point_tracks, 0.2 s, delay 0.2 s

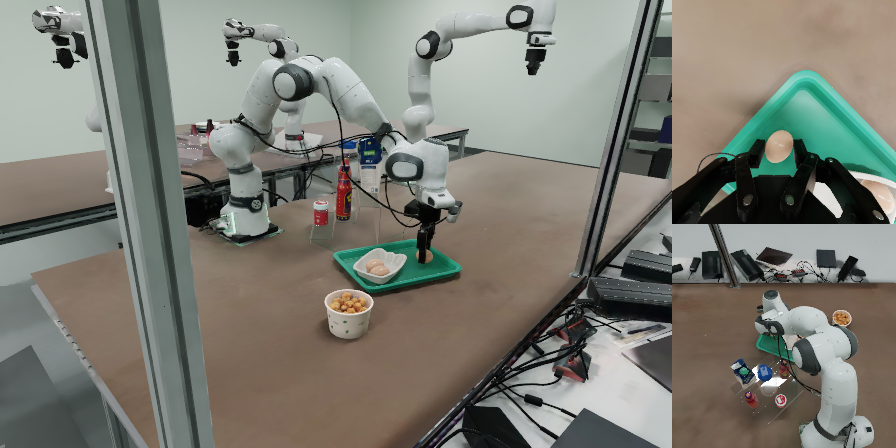R 279 101 1382, -1 93 36, -40 33 -86, 46. Camera 614, 1 -93 -36
0: (427.4, 220.6, 1.338)
1: (426.6, 252.1, 1.410)
2: (421.9, 260.3, 1.353)

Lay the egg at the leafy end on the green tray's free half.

0: (425.7, 221.2, 1.338)
1: (423.6, 255.0, 1.393)
2: (421.7, 258.4, 1.370)
